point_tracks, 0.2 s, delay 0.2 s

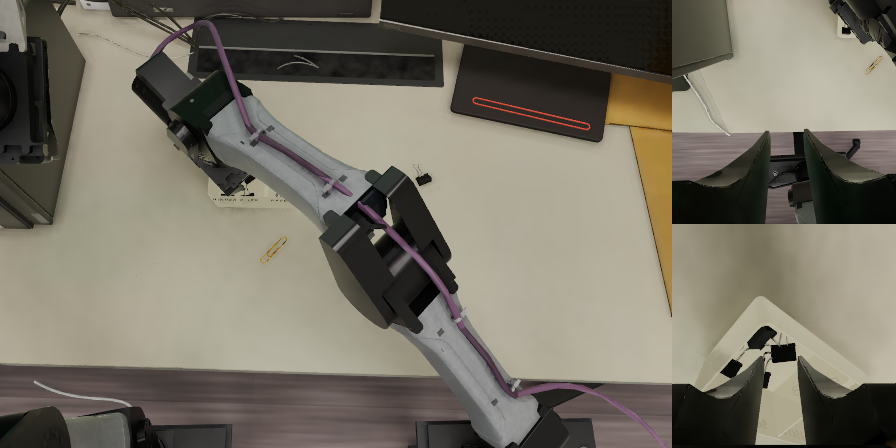R -130 -70 875, -5 4 100, 73 -68 6, 28. L -277 -74 563, -3 -14 99, 100 2 3, 27. Camera 818, 3 -36 -93
0: (236.2, 163.5, 0.755)
1: (233.2, 186.2, 0.873)
2: (257.8, 163.8, 0.876)
10: (-40.7, 145.4, 0.444)
11: (61.2, 144.3, 0.563)
12: (9.9, 143.3, 0.562)

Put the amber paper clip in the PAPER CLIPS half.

0: (234.2, 153.1, 0.693)
1: (225.1, 175.0, 0.810)
2: (249.0, 149.8, 0.814)
10: (-40.6, 145.3, 0.444)
11: (60.8, 144.4, 0.564)
12: (10.2, 143.4, 0.562)
